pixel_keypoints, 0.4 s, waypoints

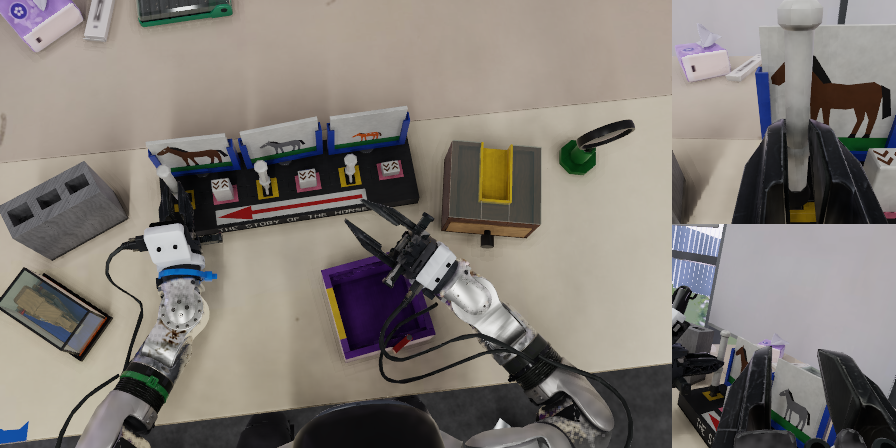R 29 -11 792, -80 -58 -15, 59 -81 -2, 26. L -219 -45 912, -15 -95 28, 99 -15 4, 11. Camera 958, 0 -28 -96

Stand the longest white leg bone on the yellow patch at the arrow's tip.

R603573500512512500537461500 L348581512348453511333456512
